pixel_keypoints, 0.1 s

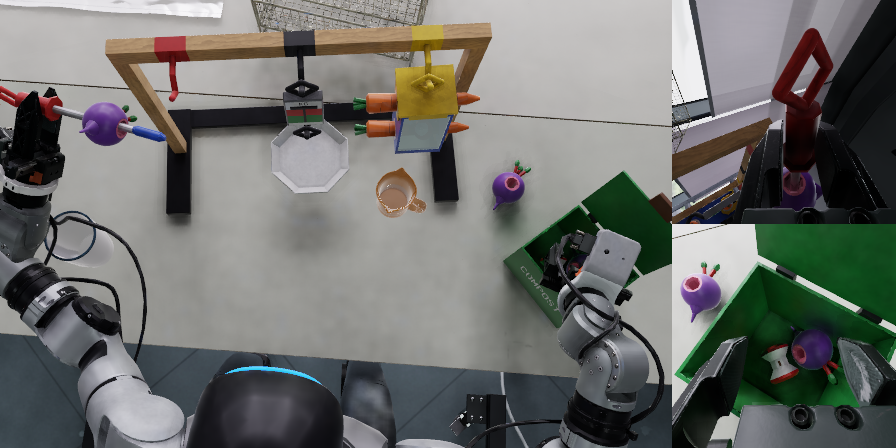R 332 48 846, 29 -44 85, 91 40 -10, 66. L -326 -139 696, 36 -83 -43, -29 33 -90, 18. Camera 927, 0 -25 -97

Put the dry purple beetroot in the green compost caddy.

R750626498714532499777573498 L193451500202316512215312489
